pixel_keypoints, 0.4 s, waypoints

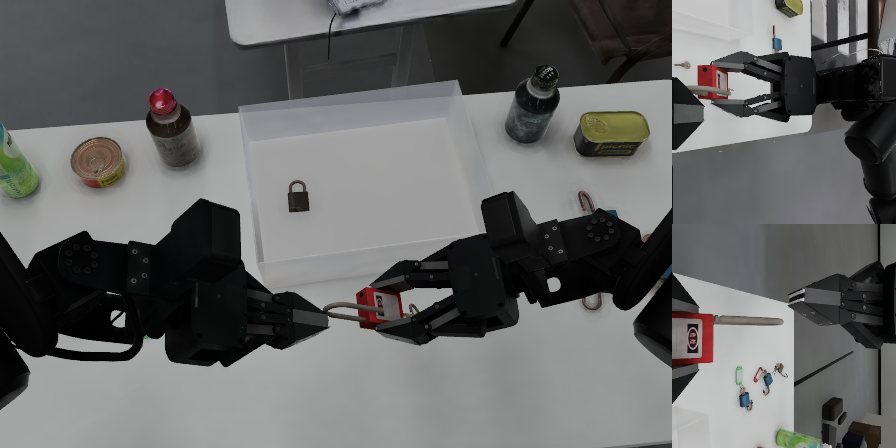R 54 85 677, -89 28 35, -9 -88 47, 38. L -25 89 595, 83 21 52, 8 88 -48, 0. Camera 870, 0 -48 -88

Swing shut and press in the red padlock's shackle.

R669582501557658503551596495 L345620500
